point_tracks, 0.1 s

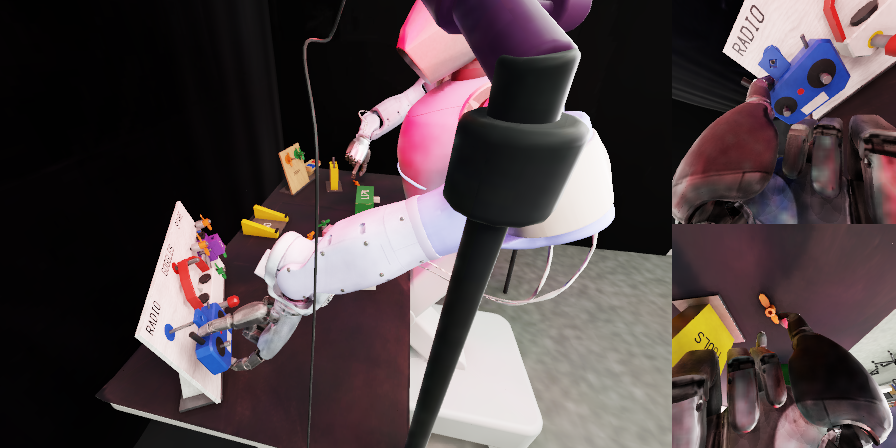R 94 -222 1326, -13 77 63, 72 -36 59, 34, tips -53 -67 200, -49 -109 200, -28 -75 101, -8 -76 93, 11 -84 84. L -203 201 510, -97 17 19, 25 77 58, 72, tips -57 55 198, -58 142 197, -28 79 96, -7 80 91, 13 87 82. Camera 597, 0 -83 -55
0: (361.8, 150.5, 1.250)
1: (352.7, 176.6, 1.310)
2: (360.9, 173.4, 1.342)
3: (-0.053, -0.067, 0.200)
4: (-0.049, -0.109, 0.200)
5: (-0.028, -0.075, 0.101)
6: (-0.008, -0.076, 0.093)
7: (0.011, -0.084, 0.084)
10: (283.4, 333.0, 0.486)
11: (231.3, 353.2, 0.536)
12: (205.7, 324.5, 0.483)
13: (-0.057, 0.055, 0.198)
14: (-0.058, 0.142, 0.197)
15: (-0.028, 0.079, 0.096)
16: (-0.007, 0.080, 0.091)
17: (0.013, 0.087, 0.082)

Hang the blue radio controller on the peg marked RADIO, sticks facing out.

0: (361.9, 151.2, 1.253)
1: (352.8, 177.2, 1.314)
2: (361.2, 173.6, 1.347)
5: (-0.028, -0.074, 0.101)
10: (283.0, 332.2, 0.487)
11: (229.6, 351.4, 0.534)
12: (206.4, 326.6, 0.485)
